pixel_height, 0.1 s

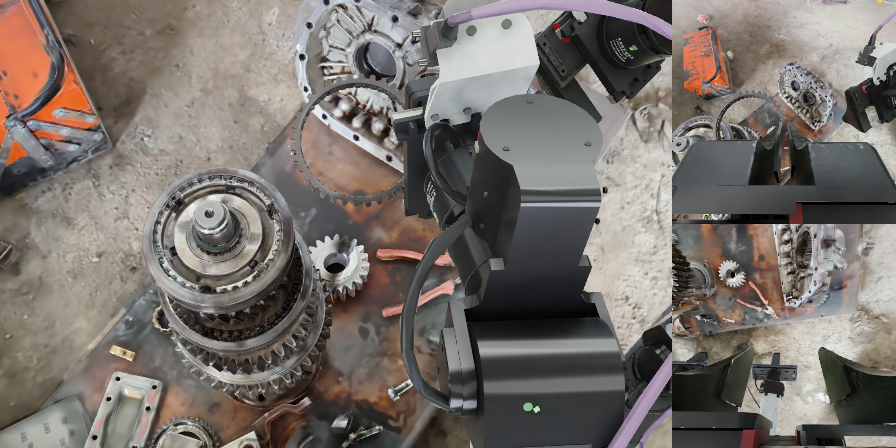R 250 630 414, -34 88 34, 70 0 71, 87. L 67 476 284, -20 33 92, 98 -1 21, 7. Camera 1049, 0 92 39, 100 0 0

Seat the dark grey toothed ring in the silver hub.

R578090418 L362145579493492500493
